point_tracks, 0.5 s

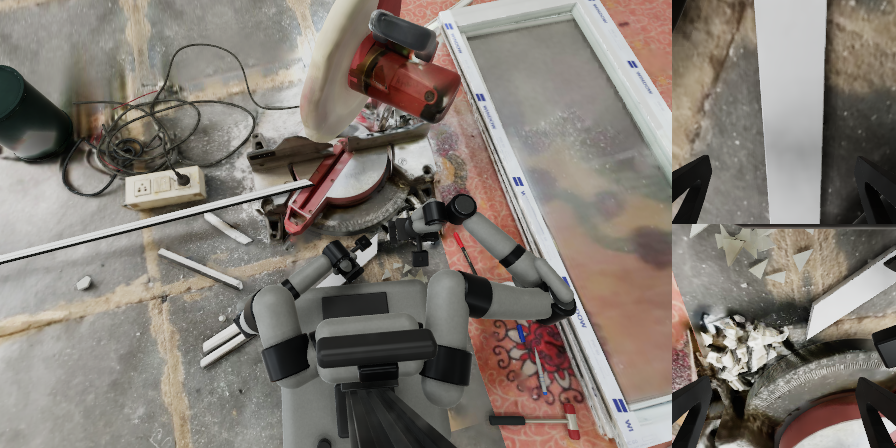R 217 42 1092, -2 34 94, -100 6 -4, 89. L 35 139 1270, 14 22 97, 63 73 -26, 89. Camera 1333, -1 -32 -95
0: (417.6, 224.3, 0.979)
1: (426.5, 236.8, 1.094)
2: (390.4, 239.2, 1.090)
10: (341.8, 259.6, 1.154)
11: (356.2, 275.9, 1.256)
12: (336.2, 252.1, 1.284)

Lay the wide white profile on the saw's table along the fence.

0: (416.9, 224.7, 0.980)
1: (425.9, 237.2, 1.095)
2: (389.8, 239.6, 1.091)
10: (342.6, 260.0, 1.163)
11: (357.4, 275.6, 1.265)
12: (337.1, 252.4, 1.293)
